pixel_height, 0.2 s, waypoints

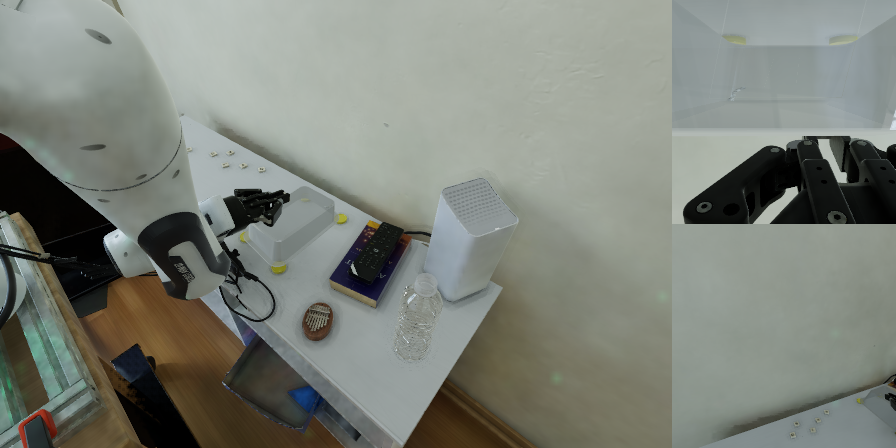R -139 485 586, 67 24 70, -72 -1 69, 18. Camera 577, -2 70 71, 100 3 0

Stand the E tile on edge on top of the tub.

R282198091500500500485
